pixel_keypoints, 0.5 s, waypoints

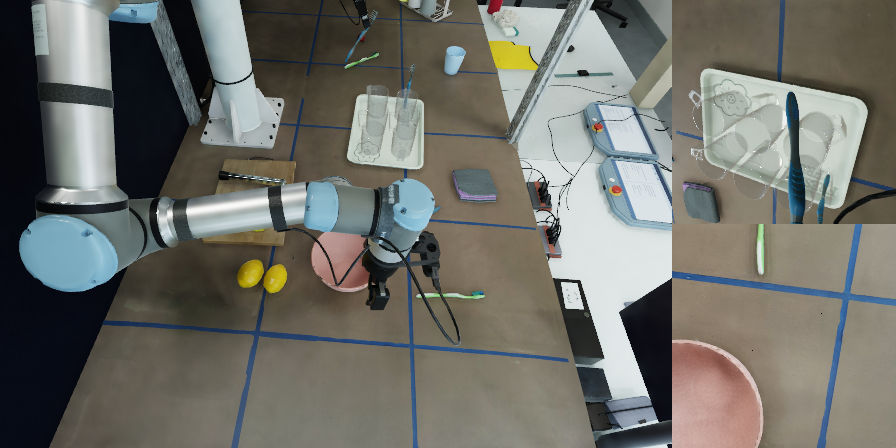R 70 132 842, -13 53 84, 5 85 -53, 88. L 99 -655 1266, 35 78 51, 3 -56 83, 6. Camera 985, 1 -57 -82

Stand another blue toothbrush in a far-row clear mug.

L534203495556252472554255481
